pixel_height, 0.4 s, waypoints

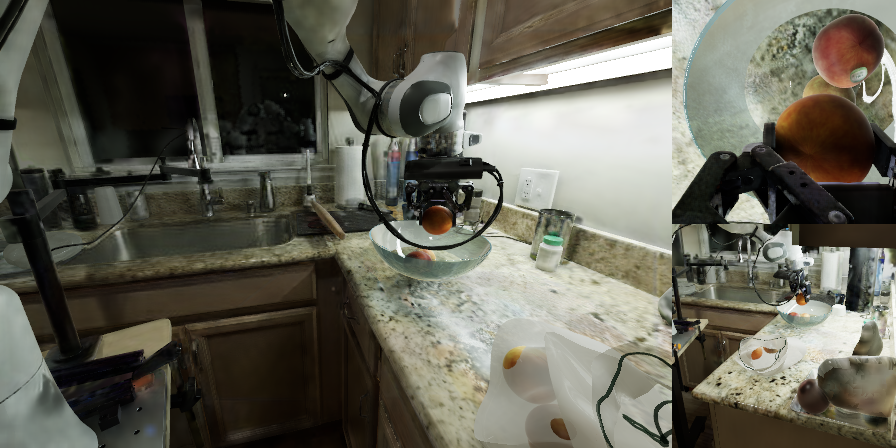R 239 200 613, 15 97 18, -93 7 37, 69. Camera 350, 0 31 95, 100 1 0

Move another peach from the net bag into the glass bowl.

R431235081508505492499
